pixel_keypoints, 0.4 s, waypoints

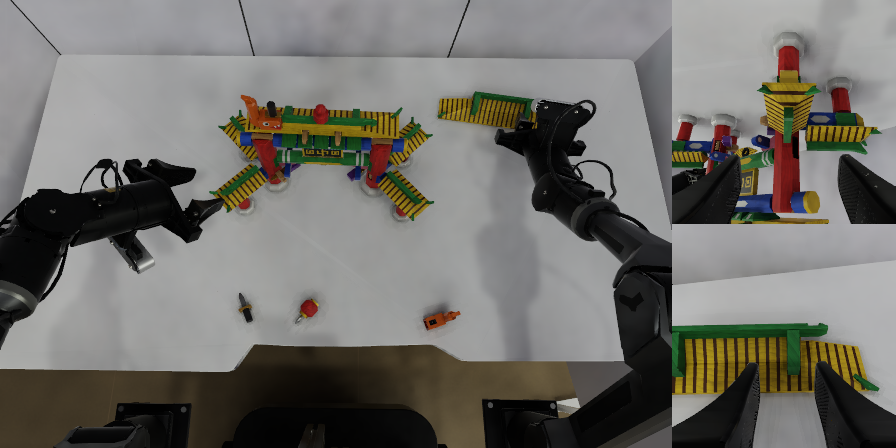R 354 -186 781, 12 -67 73, 99 15 -3, 33. L -200 -49 638, 50 -24 83, -69 -68 22, 60. Camera 750, 0 -29 -96

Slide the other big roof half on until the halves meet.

R709404514681347513707353513 L298479503352423501387480501
